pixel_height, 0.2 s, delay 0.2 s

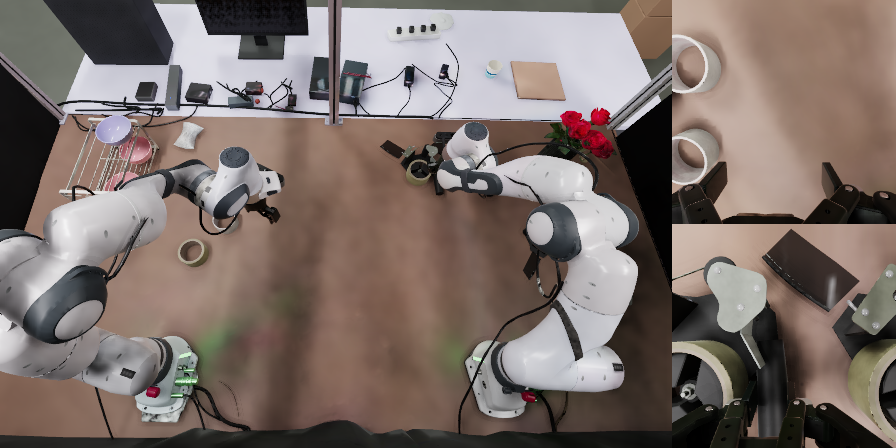R 422 1145 692, -1 98 18, 100 1 0, 31. L -239 1025 450, 0 100 -1, 89 0 -46, 88. Camera 1182, 1 92 38, 100 -1 0

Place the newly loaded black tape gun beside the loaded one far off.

R438174031500500500469 L262216157500500500500
